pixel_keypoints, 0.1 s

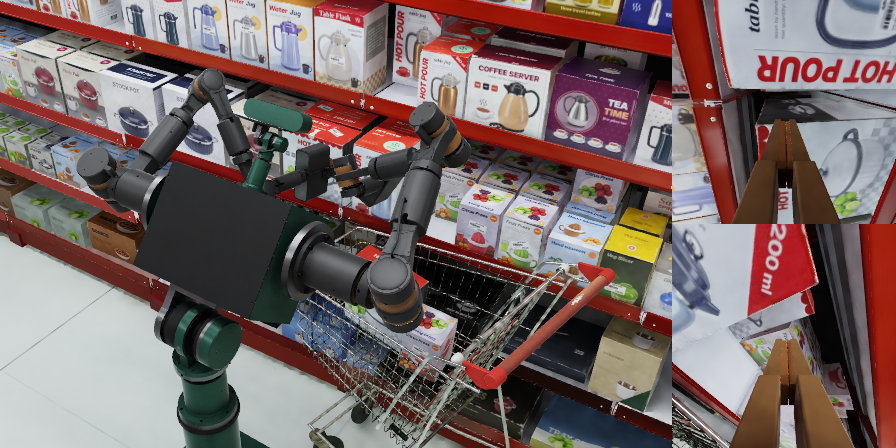R 183 -138 2005, 53 -22 82, 49 -71 -51, 0. L 2 -172 2088, 63 -31 71, -8 89 45, 0. Base. Head 0 30. Camera 1237, 0 -83 -56

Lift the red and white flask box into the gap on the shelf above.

R548451499563434500566425500 L472425500 B500500500 E500501
